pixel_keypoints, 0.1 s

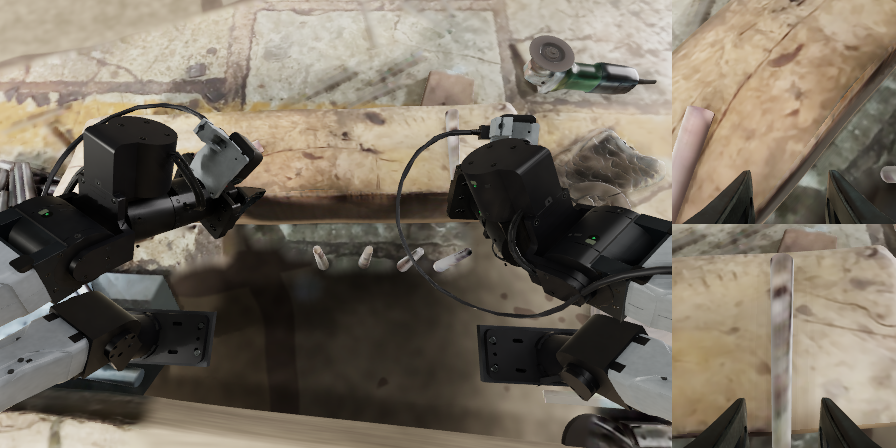R 204 -78 485, 5 -52 85, 100 3 -4, 36. L -132 -60 488, 50 -29 82, 68 71 -16, 38. Camera 533, -2 -27 -96

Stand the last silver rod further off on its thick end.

R663478518613421515652423514 L317438477408448478390407481
